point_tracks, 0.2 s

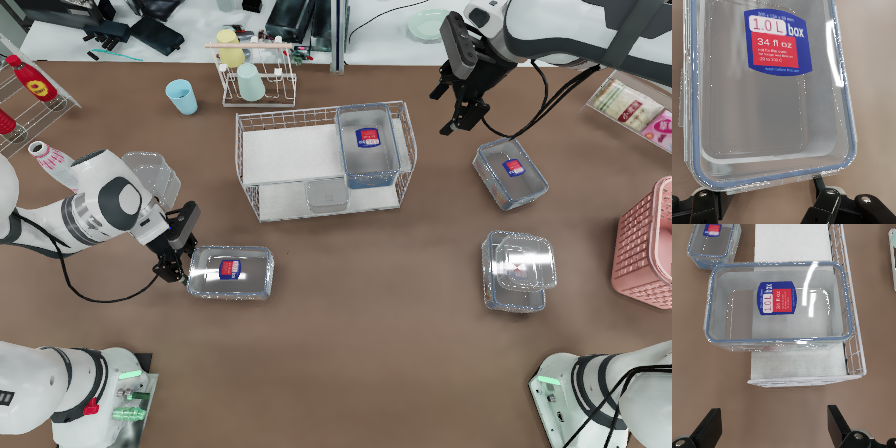R 209 -221 736, -40 41 82, -12 -91 40, 88. L -360 120 903, 31 71 64, -9 69 -72, 64. Camera 909, 0 -40 -91
0: (481.0, 71.4, 0.638)
1: (444.5, 137.3, 0.714)
2: (432.0, 95.8, 0.758)
10: (163.5, 239.2, 0.827)
11: (186.4, 285.2, 0.873)
12: (198.9, 259.0, 0.933)

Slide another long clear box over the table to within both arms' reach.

0: (481.0, 71.5, 0.638)
1: (444.4, 137.4, 0.714)
2: (432.1, 95.9, 0.758)
10: (183.0, 239.5, 0.824)
11: (204.4, 283.9, 0.877)
12: (216.2, 258.7, 0.930)
